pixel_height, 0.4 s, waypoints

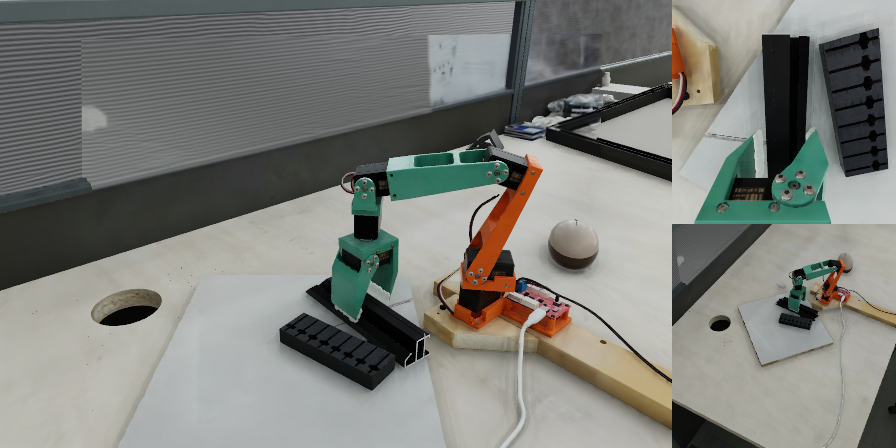R 24 303 474, 0 100 2, -80 1 -59, 31. Camera 348, -1 41 91, 100 1 0

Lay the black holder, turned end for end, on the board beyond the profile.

R363288059499500497501
